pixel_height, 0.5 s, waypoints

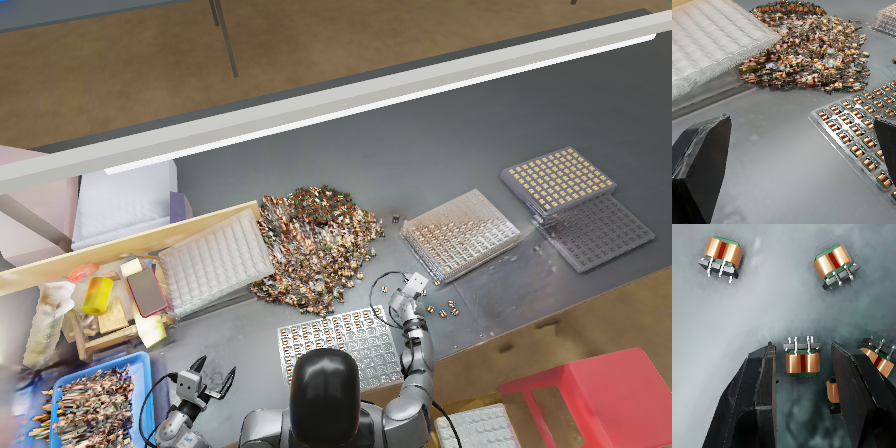R 229 1121 484, 32 85 41, 80 -1 -60, 29. L -298 952 243, 34 25 91, 94 -9 -33, 80. Camera 1133, -1 82 57, 100 1 0

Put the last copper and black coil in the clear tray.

R411300012500500500471 L218365182
